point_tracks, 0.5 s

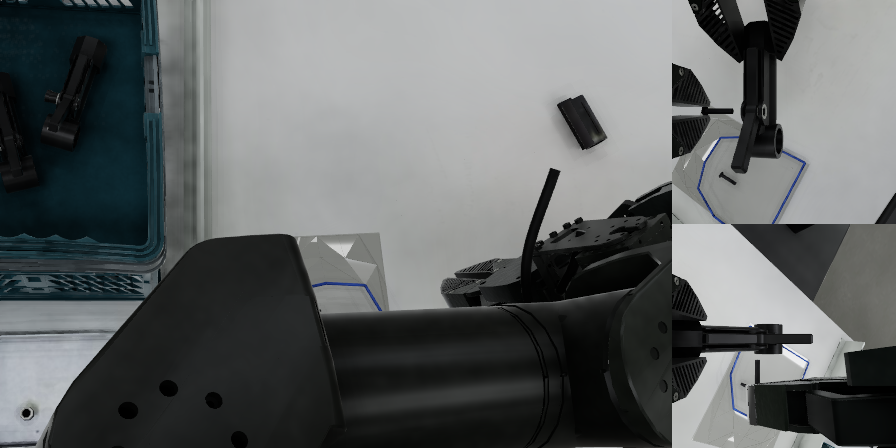R 180 76 800, -73 48 49, -53 -85 5, 30. L 110 56 762, -30 7 95, -82 49 -29, 7. Camera 846, 24 -27 -93
0: (654.3, 245.7, 0.741)
1: (549.3, 331.3, 0.798)
2: (519.7, 284.3, 0.801)
10: (535.0, 289.3, 0.647)
11: (451.3, 296.8, 0.758)
12: (475.9, 280.7, 0.766)

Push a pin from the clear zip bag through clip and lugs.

0: (654.0, 245.6, 0.741)
1: (540.1, 317.1, 0.799)
2: (528.2, 298.2, 0.800)
10: (541.9, 300.0, 0.646)
11: (460.4, 304.0, 0.758)
12: (478.5, 292.1, 0.764)
